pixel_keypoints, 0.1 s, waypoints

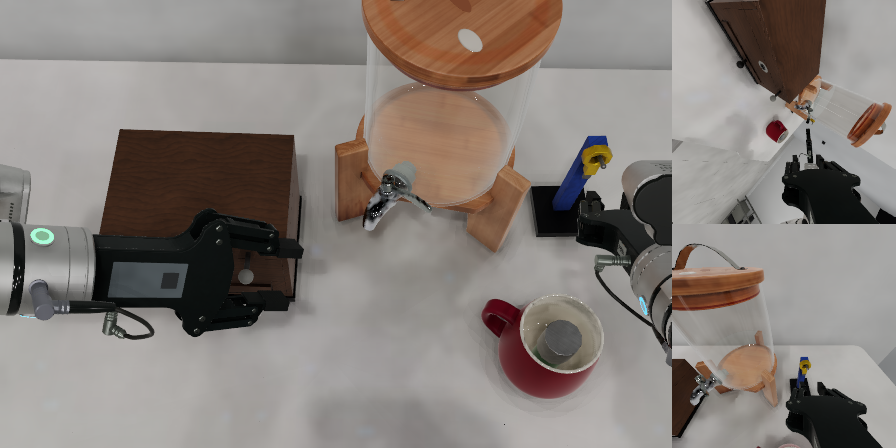R 251 -17 690, 3 -39 92, 100 3 -2, 26. L -45 38 562, 86 5 51, 25 -91 -33, 37. Camera 768, 0 -44 -90

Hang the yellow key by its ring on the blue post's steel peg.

done
